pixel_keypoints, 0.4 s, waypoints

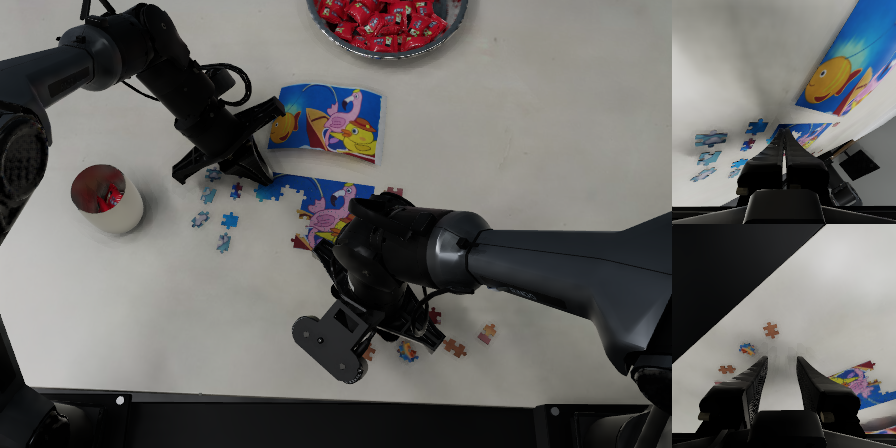R 44 102 674, 4 39 92, -75 -60 29, 38. L -95 -66 761, 54 51 67, 82 -48 -30, 0. Camera 704, 0 -36 -93

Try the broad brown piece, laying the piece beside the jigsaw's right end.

R534649465556701477505666468 L363342505433422506421434506
